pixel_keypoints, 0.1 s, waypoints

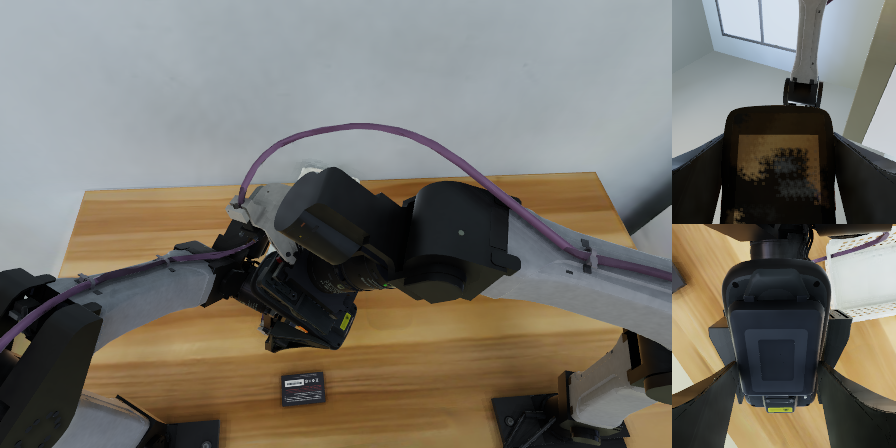R -36 85 513, -59 19 79, 43 -75 50, 59. L -4 133 559, 89 44 -10, 42 -75 51, 75. Camera 742, 4 -53 -85

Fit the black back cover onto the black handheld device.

R533591509465620528479583487 L423585501505619482489669519
